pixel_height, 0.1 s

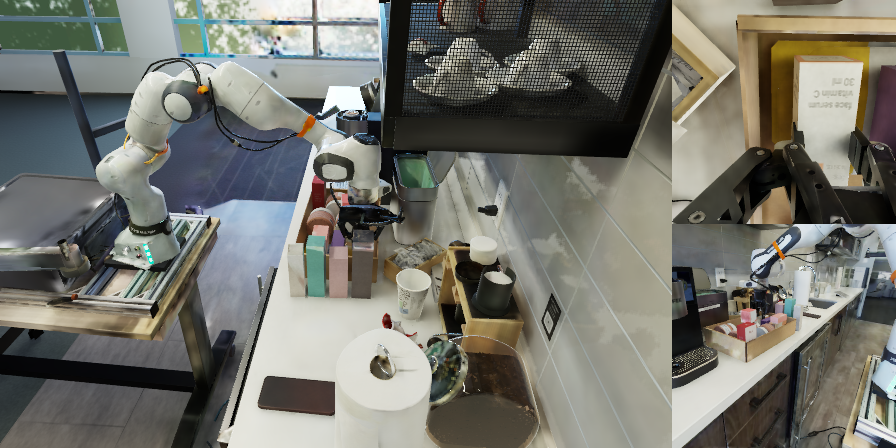R 72 792 1069, -1 100 -1, -99 -1 10, 35. Camera 862, 0 55 83, 100 0 0

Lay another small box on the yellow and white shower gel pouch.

R360245072501500500465
